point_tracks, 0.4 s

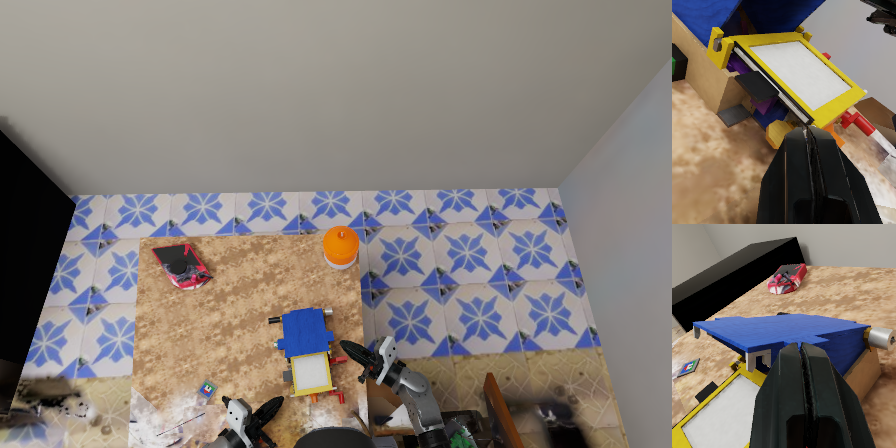R 19 264 1009, -84 -48 27, 51 -52 68, 0. L -123 382 1002, 69 -51 52, 71 33 -62, 0. Camera 1146, 2 -44 -90
0: (392.3, 376.1, 0.977)
1: (342.3, 348.2, 1.002)
2: (346.8, 341.8, 1.016)
10: (234.8, 441.6, 0.940)
11: (282.2, 402.8, 0.996)
12: (276.3, 397.5, 1.008)

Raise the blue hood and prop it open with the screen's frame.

0: (388.7, 387.3, 1.005)
1: (342.4, 355.7, 1.023)
2: (346.8, 350.1, 1.038)
10: (242.7, 453.1, 0.969)
11: (287.9, 413.2, 1.018)
12: (282.5, 408.2, 1.031)
